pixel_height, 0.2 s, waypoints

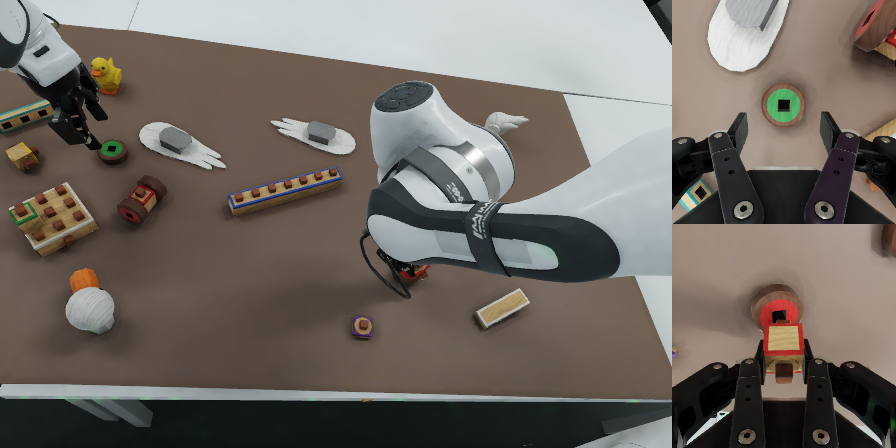R 252 650 341, 34 93 -14, 81 -21 55, 32. L -327 646 558, 24 97 4, 10 1 -100, 68. Camera 714, 14 84 53, 99 -16 0

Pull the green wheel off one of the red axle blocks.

R416263061500499500468 L098132066500500500501
